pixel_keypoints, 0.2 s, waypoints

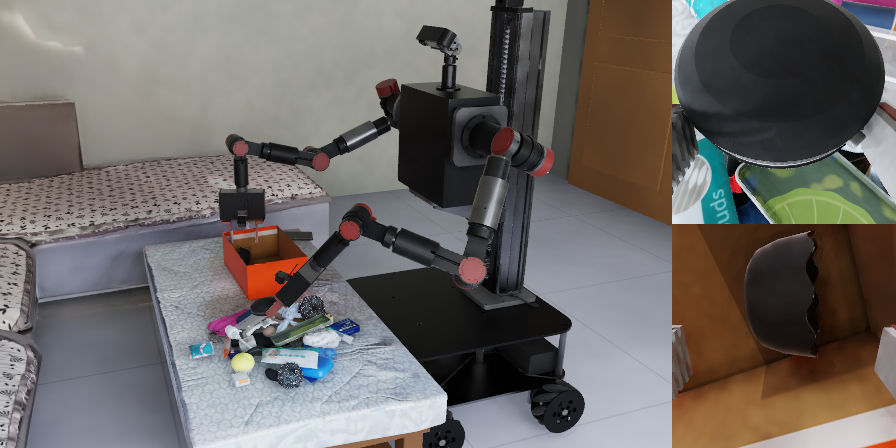R -291 46 2124, 0 94 34, -100 1 -3, 70. L -141 197 1616, -59 64 49, 35 -35 87, 63. Camera 869, 0 -94 -34

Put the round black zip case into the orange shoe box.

R407468500422521500397522500 L470569497448603495435624499
